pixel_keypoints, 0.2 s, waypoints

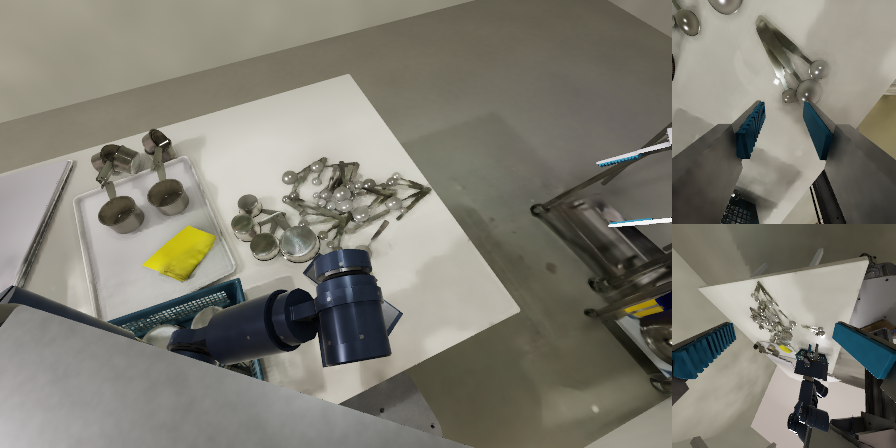R 437 -49 503, -61 15 78, 8 99 -13, 92. L 39 166 632, 10 39 92, 79 53 -31, 36. Base. Head 15 60. Camera 709, -1 -50 -87

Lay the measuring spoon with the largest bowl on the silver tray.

R879422499770402500783506500 L516609500532639499507610502 B503490500
